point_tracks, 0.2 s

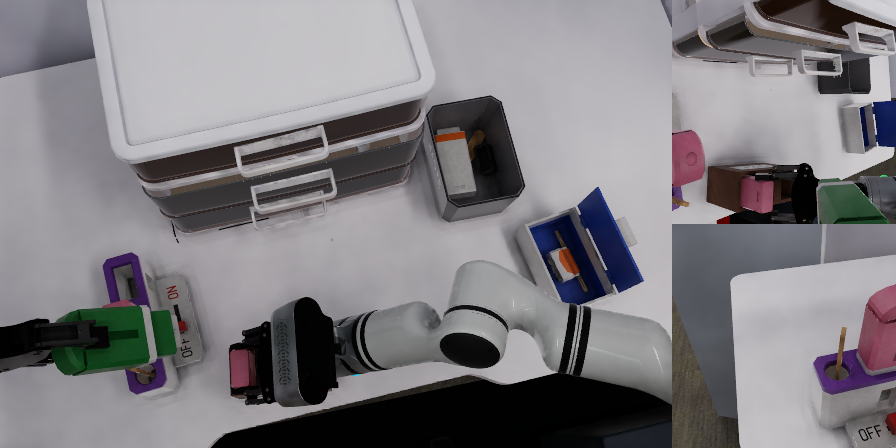R -106 168 842, -70 26 67, -8 -96 29, 44. L -225 105 638, 69 6 72, 69 -33 -64, 33. Camera 978, 0 -28 -96
0: (315.2, 354.6, 0.762)
1: (246.1, 396.7, 0.833)
2: (243.9, 341.0, 0.851)
10: (-68.4, 352.0, 0.552)
11: (95.1, 336.4, 0.621)
12: (67.0, 349.9, 0.655)

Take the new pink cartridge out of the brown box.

0: (314.7, 352.6, 0.748)
1: (243.6, 375.5, 0.825)
2: (242.9, 357.8, 0.831)
10: (-68.6, 351.8, 0.552)
11: (85.8, 340.7, 0.631)
12: (75.3, 345.8, 0.644)
